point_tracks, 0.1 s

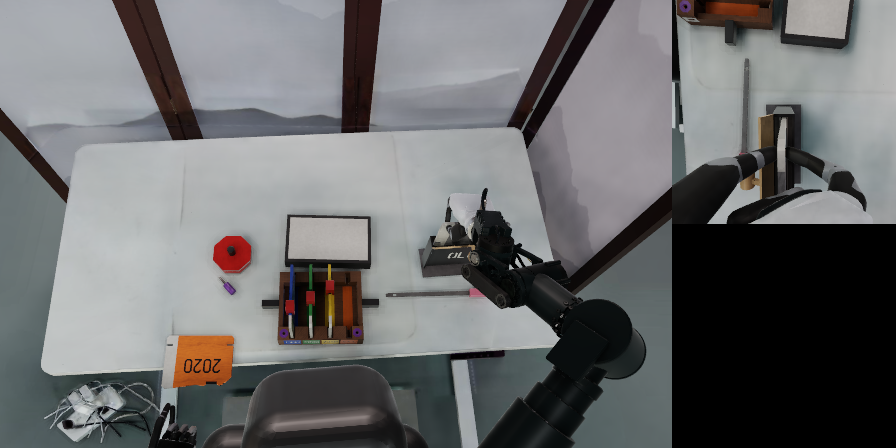R 234 1 1181, -26 43 86, -8 -90 43, 5, tips -28 137 180, -33 160 188, -34 130 137, -57 132 135, -75 133 133. L -349 385 1184, -17 -89 43, -2 43 90, 30, tips 48 127 182, 54 172 190, 48 129 136, 70 131 131, 89 132 128. Camera 1275, 2 -43 -90
0: (475.3, 197.4, 1.077)
1: (449.0, 230.0, 1.175)
2: (447.1, 219.4, 1.186)
3: (-0.028, 0.137, 0.180)
4: (-0.033, 0.160, 0.188)
5: (-0.034, 0.130, 0.137)
6: (-0.057, 0.132, 0.135)
7: (-0.075, 0.133, 0.133)
10: (172.1, 469.5, 1.133)
11: (172.1, 409.7, 1.207)
12: (166.3, 406.3, 1.162)
13: (0.048, 0.127, 0.182)
14: (0.054, 0.172, 0.190)
15: (0.048, 0.129, 0.136)
16: (0.070, 0.131, 0.131)
17: (0.089, 0.132, 0.128)

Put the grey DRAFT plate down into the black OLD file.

0: (474.0, 198.1, 1.082)
1: (448.0, 230.1, 1.181)
2: (446.4, 221.5, 1.190)
10: (171.9, 469.5, 1.133)
11: (172.2, 409.7, 1.209)
12: (165.9, 406.1, 1.160)
